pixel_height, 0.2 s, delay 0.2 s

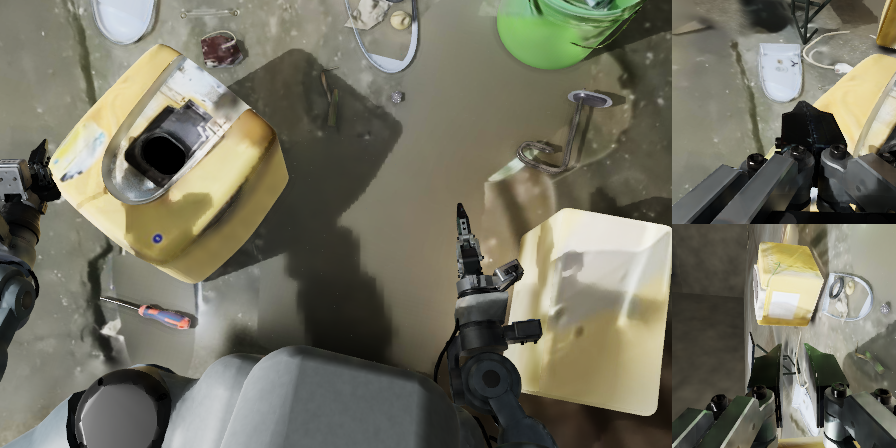R 214 1070 253, -8 21 97, 19 96 -19, 15. L -483 1009 353, -3 42 91, 100 0 3, 0. Camera 1443, 0 98 21, 100 0 0

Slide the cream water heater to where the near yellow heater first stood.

R475222372500500500499 L045144433500500500500
